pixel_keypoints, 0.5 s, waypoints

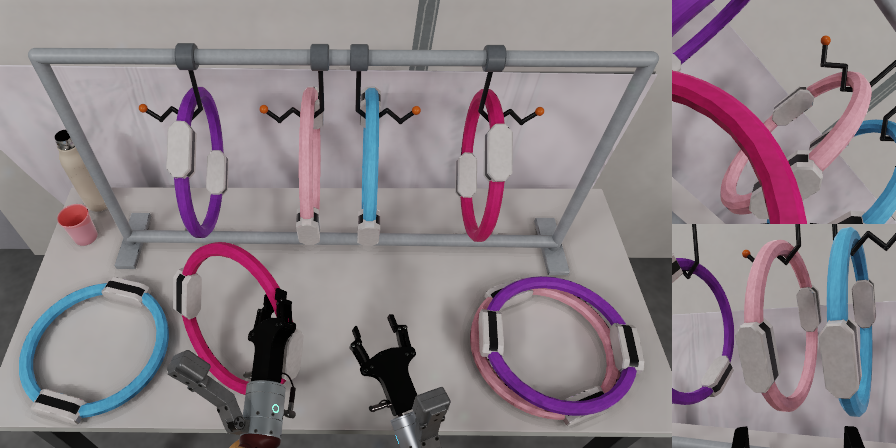R 62 166 888, -34 -87 35, 93 -26 27, 55. L -97 117 875, 4 -85 53, 67 -37 -65, 23. Camera 1008, -1 -62 -79

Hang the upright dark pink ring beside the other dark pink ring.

R563824515505739489546703496 L462694465476572448473577438
